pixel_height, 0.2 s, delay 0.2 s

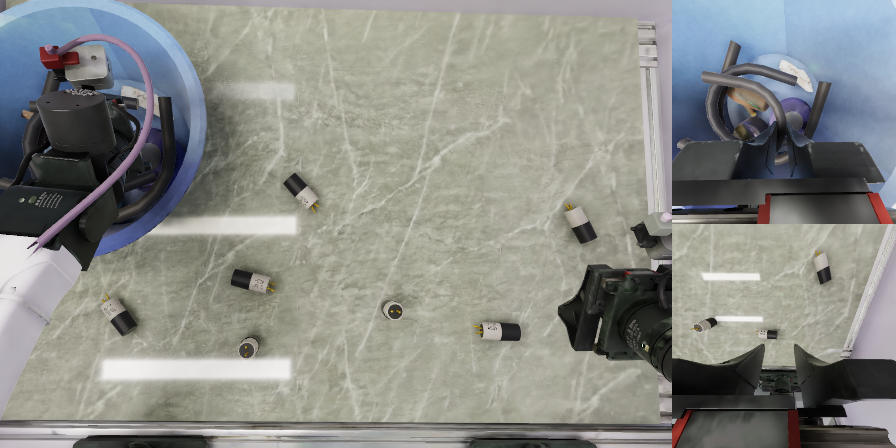R 328 523 -54, 0 91 41, 100 0 1, 47. L -291 591 173, -29 71 64, 96 18 23, 16. Camera 701, 3 99 10, 100 -3 0

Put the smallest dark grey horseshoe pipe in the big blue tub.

R586309177500500500501 L123140096500500502484
